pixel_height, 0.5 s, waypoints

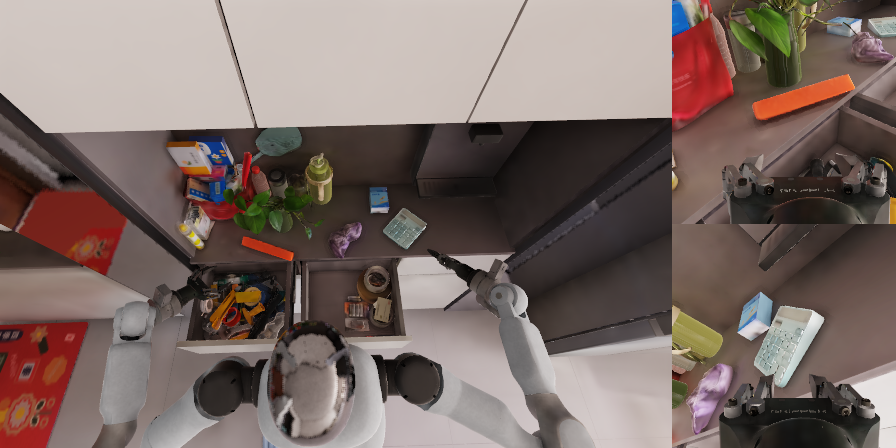R 351 1037 446, -51 48 72, 72 69 4, 39. L -397 1045 364, 54 53 65, 74 7 -67, 82. Camera 1327, 0 88 48, 100 0 0

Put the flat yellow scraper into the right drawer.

R434270289525457472483 L222290261479547523480
